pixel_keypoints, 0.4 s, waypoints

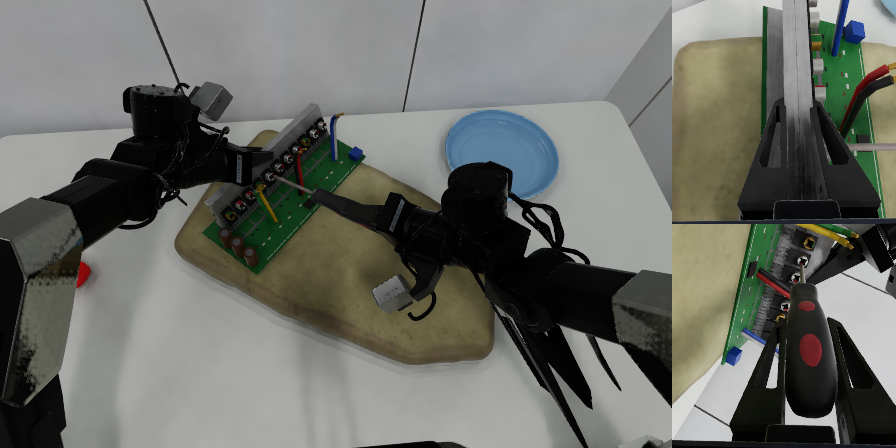R 25 -13 583, -81 -24 54, -45 -36 -82, 26. L -110 -106 673, 66 -23 72, 74 34 -58, 16. Camera 646, 0 -48 -88

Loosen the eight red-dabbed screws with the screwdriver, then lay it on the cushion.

R603518482527478475518484517 L360411500434403507426397493
